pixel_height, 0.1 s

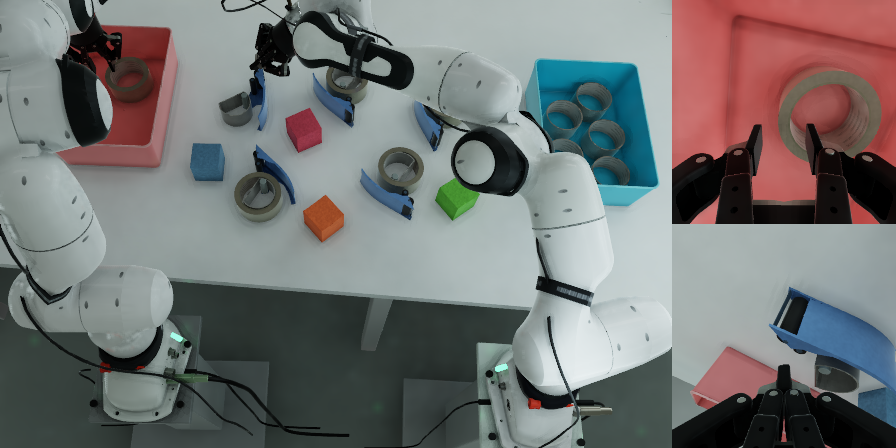R -169 1101 872, -64 76 2, 36 32 -88, 0. L -519 1113 874, 0 100 0, 99 0 15, 40. Camera 1195, 1 92 40, 100 -1 0

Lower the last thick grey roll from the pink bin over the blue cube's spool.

R256070081500500500500 L105071070500500500499
